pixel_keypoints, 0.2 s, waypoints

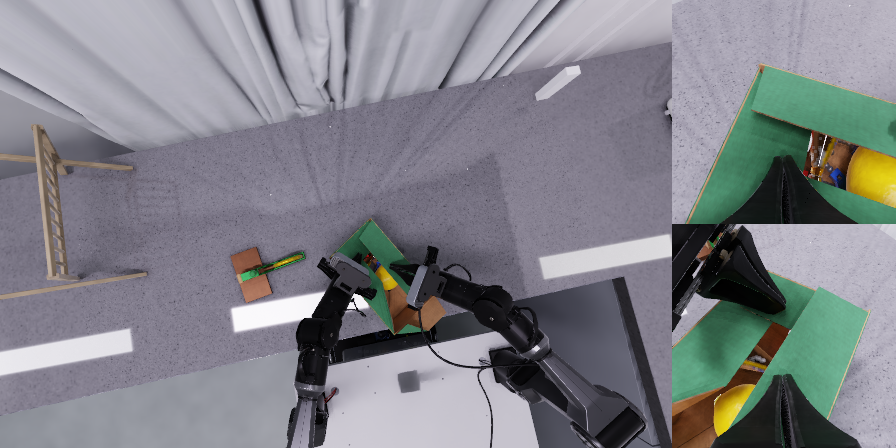R 142 105 733, -73 -21 65, 34 -94 7, 0. L 52 82 750, 38 -58 72, 85 52 -4, 0. Camera 867, 0 -8 -100

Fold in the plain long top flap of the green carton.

R603597517556576520559565520 L503605500
